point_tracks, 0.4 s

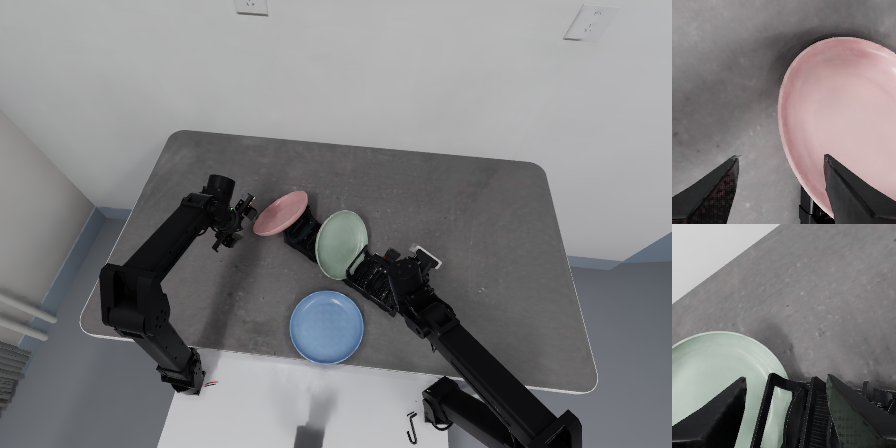R 150 80 870, -1 -46 89, 80 53 28, 46. L -249 13 992, 21 21 96, 57 -82 6, 47. Camera 978, 2 -52 -85
0: (406.3, 286.9, 0.763)
1: (387.1, 249.7, 0.861)
2: (407.4, 263.3, 0.879)
10: (225.2, 219.2, 0.878)
11: (254.0, 218.9, 0.994)
12: (239.9, 238.7, 0.990)

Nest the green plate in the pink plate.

0: (406.3, 287.0, 0.764)
1: (387.0, 249.7, 0.861)
2: (407.5, 263.4, 0.879)
10: (225.8, 221.7, 0.891)
11: (254.0, 221.3, 1.008)
12: (241.8, 242.1, 1.001)
